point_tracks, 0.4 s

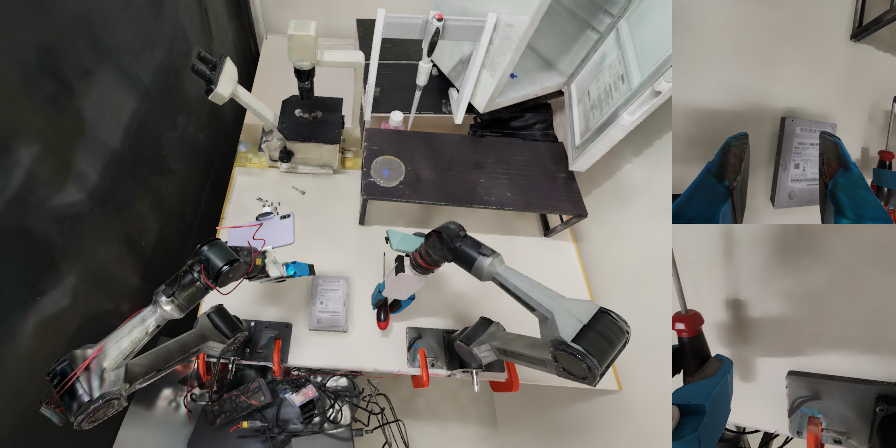R 123 211 838, -22 56 80, 97 18 15, 29. L -99 124 817, 29 14 95, 94 -23 -25, 64. Camera 899, 2 -46 -89
0: (401.8, 287.2, 0.743)
1: (374.7, 304.9, 0.835)
2: (393.0, 307.5, 0.842)
10: (274.2, 273.6, 0.703)
11: (312.1, 270.2, 0.806)
12: (281.5, 276.7, 0.827)

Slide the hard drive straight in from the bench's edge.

0: (395.4, 286.0, 0.768)
1: (378.3, 306.6, 0.860)
2: (385.6, 307.5, 0.862)
10: (274.2, 273.6, 0.703)
11: (312.0, 270.2, 0.806)
12: (281.6, 276.7, 0.827)
